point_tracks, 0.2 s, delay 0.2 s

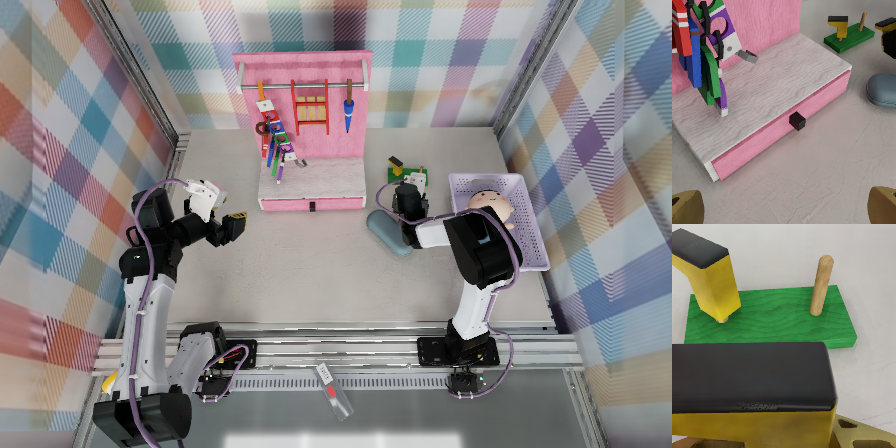R 227 -92 1073, 20 -52 83, 98 14 -15, 24. L -233 -35 795, 56 -41 72, 79 53 -32, 64. Camera 954, -1 -50 -87
0: (409.5, 213.3, 0.973)
1: (403.3, 192.9, 1.076)
2: (417.8, 194.6, 1.070)
10: (186.5, 230.8, 0.709)
11: (245.8, 218.0, 0.782)
12: (219.8, 198.9, 0.809)

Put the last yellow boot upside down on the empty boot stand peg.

0: (414.0, 206.1, 0.975)
1: (414.1, 178.8, 1.057)
2: (420.9, 180.1, 1.054)
10: (186.4, 230.8, 0.709)
11: (245.9, 218.1, 0.782)
12: (219.8, 198.8, 0.809)
